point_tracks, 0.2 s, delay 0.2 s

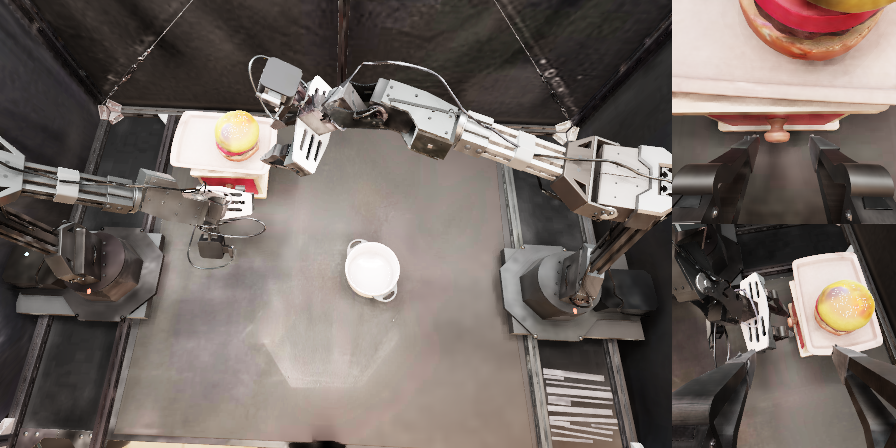R -107 -135 647, -76 9 64, 19 -91 36, 58. L -238 -68 886, 1 -16 99, 100 3 -1, 43. Camera 871, 2 -37 -93
0: (325.0, 122.3, 0.570)
1: (264.4, 161.9, 0.633)
2: (276.5, 121.8, 0.661)
10: (212.7, 198.8, 0.767)
11: (244.1, 194.3, 0.886)
12: (215.9, 193.4, 0.886)

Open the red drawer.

0: (325.0, 122.3, 0.570)
1: (264.3, 161.8, 0.633)
2: (276.5, 121.5, 0.661)
10: (211.8, 198.0, 0.777)
11: (238.5, 193.6, 0.896)
12: (218.2, 193.1, 0.896)
